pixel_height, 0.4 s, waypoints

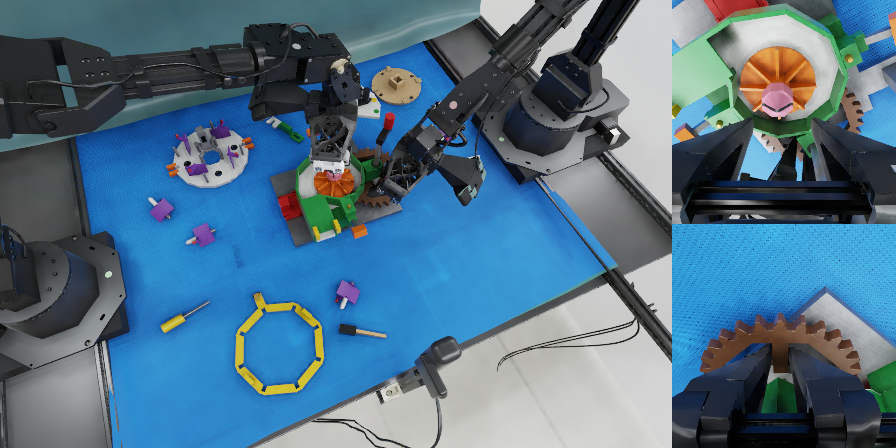R 120 615 412, -23 97 12, -47 0 -88, 12. L 12 526 402, 4 100 2, 13 -2 99, 44. Camera 646, 2 89 46, 100 -2 0

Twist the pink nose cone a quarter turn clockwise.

R390182031500500500488 L334168093498500503501
